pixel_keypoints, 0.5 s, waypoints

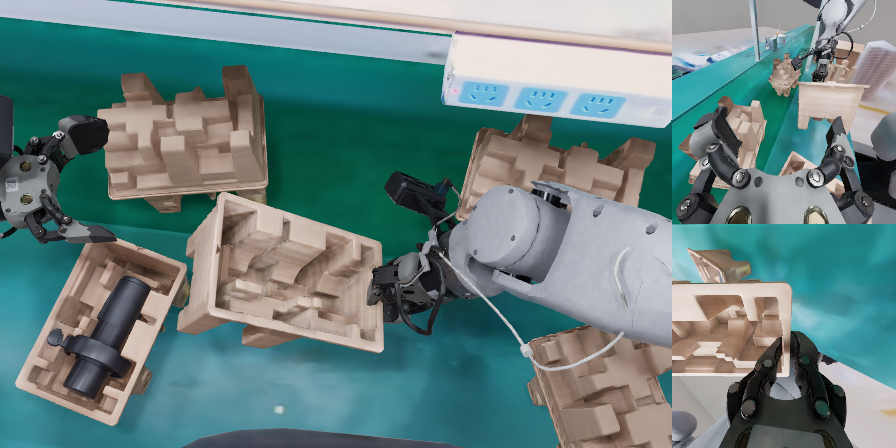R 48 90 865, -56 31 77, 83 27 50, 10. L -240 -47 780, 98 -15 13, 19 90 -39, 120. Camera 1042, 0 -31 -95

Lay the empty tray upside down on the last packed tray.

R596570458485594394494607400 L168590431271637357270444393
